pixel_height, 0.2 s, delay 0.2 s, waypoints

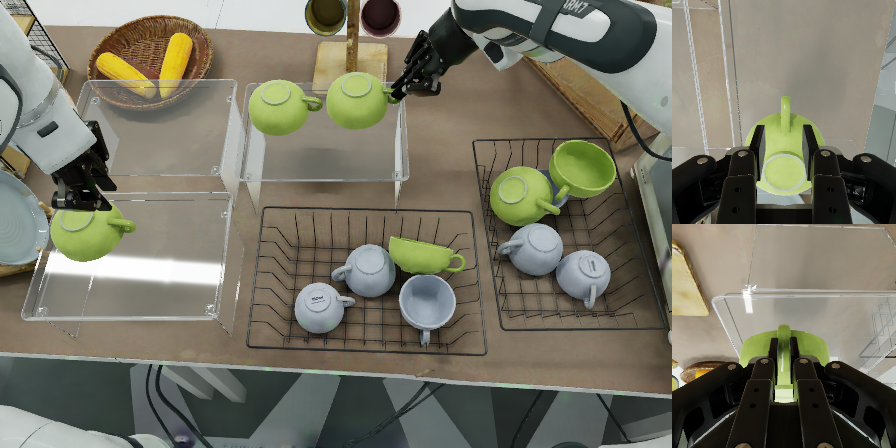R 90 664 622, -56 83 0, -2 -1 -100, 11. L -351 612 384, 2 100 1, -1 1 -100, 30. Camera 855, -3 88 48, 100 3 0

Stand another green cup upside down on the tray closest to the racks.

R400099167500501503489 L105195243500500500501
